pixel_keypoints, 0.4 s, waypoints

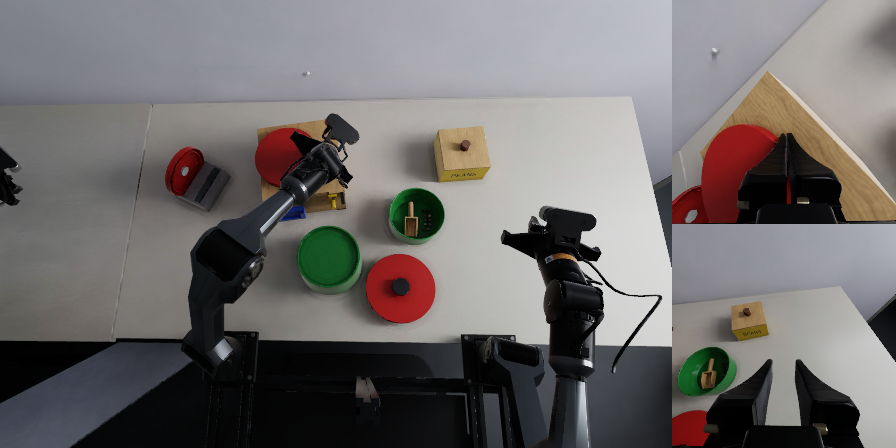R 396 1 791, 20 -52 83, 97 19 -12, 24. L -31 -171 982, 0 -31 95, 78 60 20, 0. Camera 1031, -5 -30 -95

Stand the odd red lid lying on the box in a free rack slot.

R719556500691497500718504500 L478408498482399498476391498
